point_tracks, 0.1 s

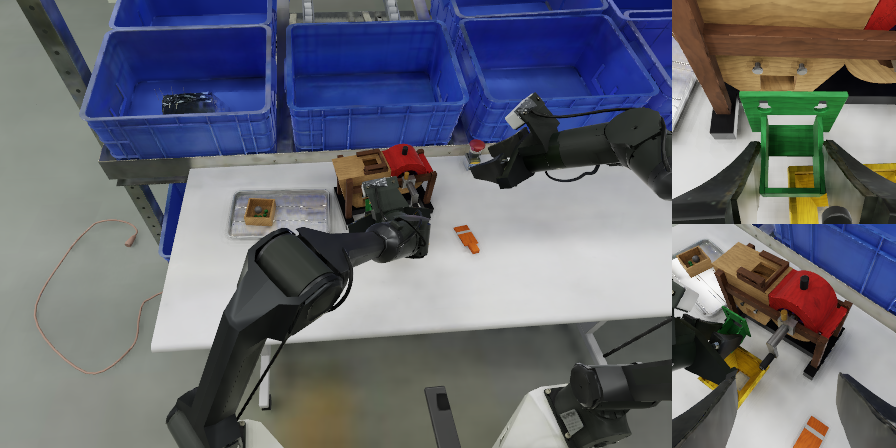R 265 -110 704, -58 1 81, 65 -60 48, 59. L 95 -17 851, -11 -15 98, 98 -21 7, 34. Camera 733, 0 -63 -78
0: (557.7, 150.2, 0.606)
1: (476.2, 173.3, 0.685)
2: (497.2, 149.9, 0.722)
10: (395.0, 224.8, 0.733)
11: (393.1, 213.4, 0.853)
12: (368.4, 218.7, 0.849)

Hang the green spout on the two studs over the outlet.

0: (557.8, 150.0, 0.606)
1: (476.0, 173.5, 0.684)
2: (497.4, 149.5, 0.723)
10: (395.6, 226.8, 0.748)
11: (387.1, 214.6, 0.867)
12: (368.1, 218.0, 0.861)
